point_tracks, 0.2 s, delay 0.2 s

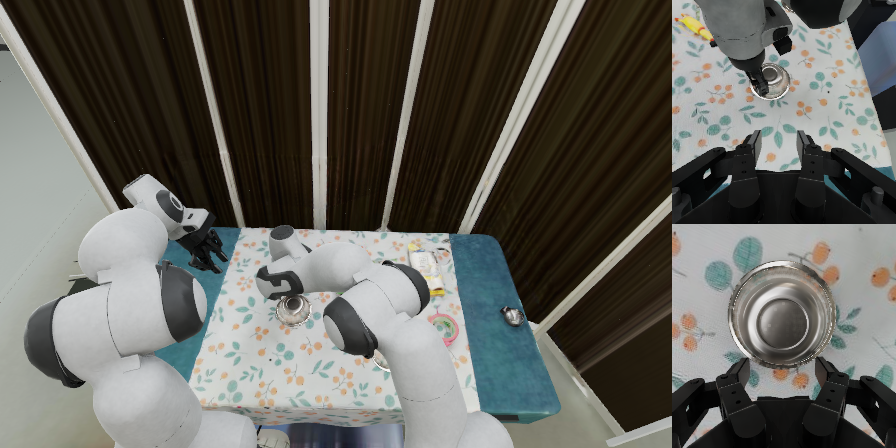R -166 250 1230, -3 69 72, -94 24 -26, 68. L -355 119 1041, 45 68 58, -15 70 -70, 38. Camera 1113, 3 -69 -73
0: (287.4, 273.9, 1.144)
1: (301.7, 289.9, 1.242)
2: (278.0, 296.9, 1.219)
10: (192.3, 237.2, 0.971)
11: (215.7, 270.7, 1.021)
12: (223.2, 256.0, 1.061)

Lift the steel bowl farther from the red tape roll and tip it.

0: (287.3, 273.2, 1.141)
1: (301.7, 289.3, 1.239)
2: (277.9, 296.3, 1.216)
10: (192.3, 237.2, 0.971)
11: (215.7, 270.7, 1.020)
12: (223.2, 255.9, 1.061)
